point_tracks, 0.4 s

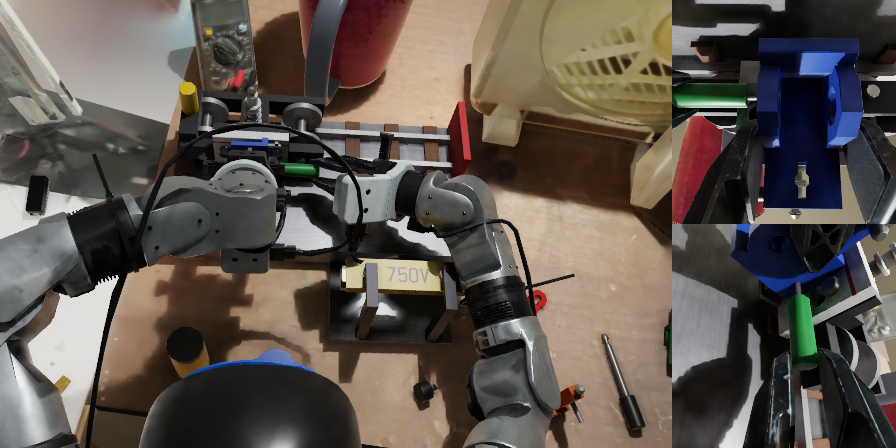R -21 -60 751, -87 -24 42, 12 -95 -29, 14. L -93 -62 718, -9 -30 95, -100 -2 -10, 39. Camera 716, 9 -46 -88
0: (415.4, 194.9, 0.701)
1: (316.2, 185.8, 0.756)
2: (319.5, 157.0, 0.747)
10: (245.1, 195.6, 0.604)
11: (222.7, 165.7, 0.715)
12: (277.1, 167.4, 0.720)

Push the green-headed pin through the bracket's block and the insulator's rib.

0: (412.3, 196.1, 0.700)
1: (313.2, 182.3, 0.753)
2: (314.9, 165.1, 0.747)
10: (245.7, 195.9, 0.604)
11: (242.8, 166.9, 0.717)
12: (261.4, 167.6, 0.719)
